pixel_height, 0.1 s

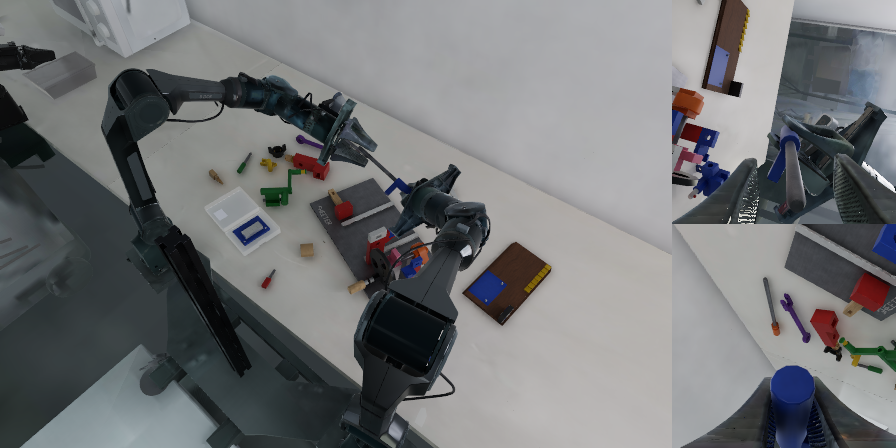R 146 679 563, -24 59 77, -69 46 -57, 17. L 58 643 640, 85 32 -41, 36 -93 1, 41. Camera 907, 0 81 58, 100 0 0

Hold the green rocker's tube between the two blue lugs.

R410194228500500500483 L348149273512507501501
